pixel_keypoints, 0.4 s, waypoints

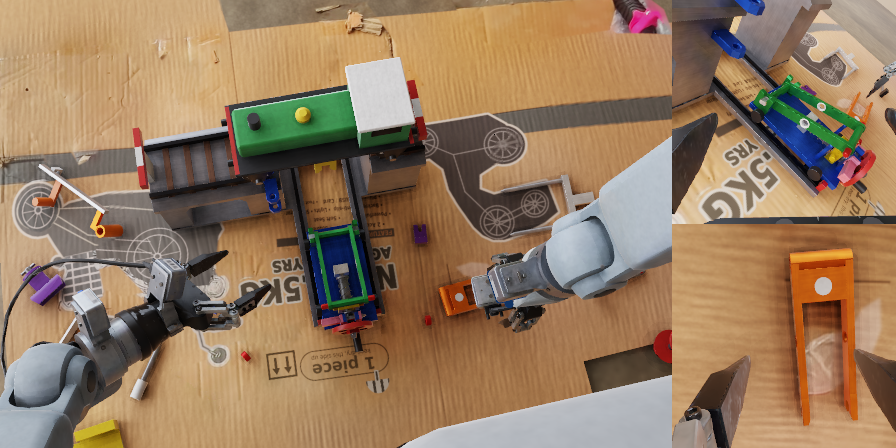R 242 114 1181, -17 27 95, -25 -94 22, 68. L -121 61 1084, 75 -44 49, 65 42 -63, 101. Camera 1206, 0 -27 -96

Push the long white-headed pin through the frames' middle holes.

R697588482673656483655567484 L340630500440596500389537500
